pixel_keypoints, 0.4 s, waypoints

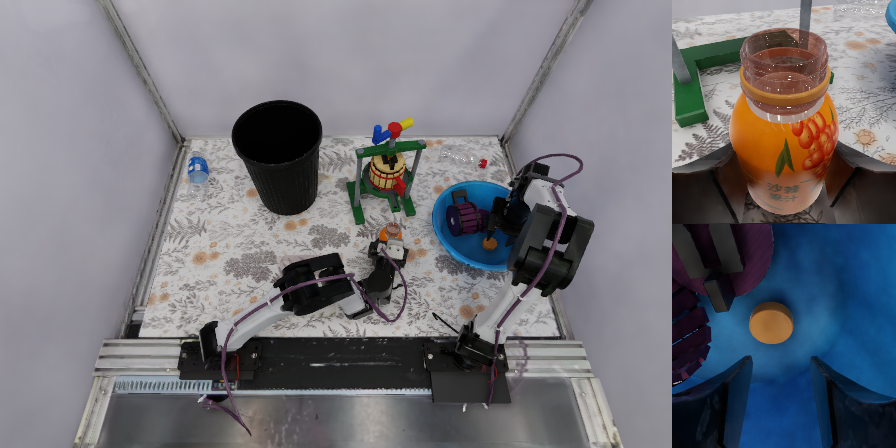R 461 40 1024, 7 36 93, 93 32 -19, 50. L 156 44 1043, 22 -88 43, 97 19 -13, 53. Camera 961, -1 -51 -86

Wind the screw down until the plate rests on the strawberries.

R678483423644494436673506439 L546579505560523506549519501
